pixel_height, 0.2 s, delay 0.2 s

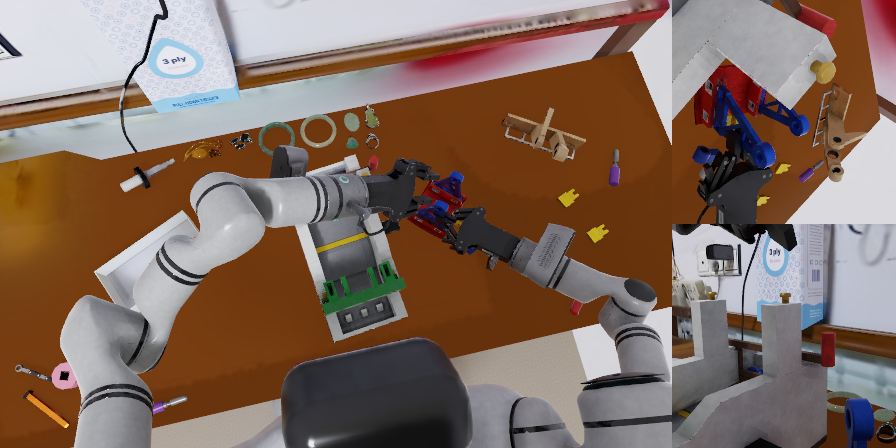R 190 896 246, -82 25 51, 53 0 85, 6. L 129 725 243, 78 56 26, 19 -62 76, 34. Camera 975, 0 97 25, 100 0 0

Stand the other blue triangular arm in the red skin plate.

R442218073500500501494 L425188250500500500501
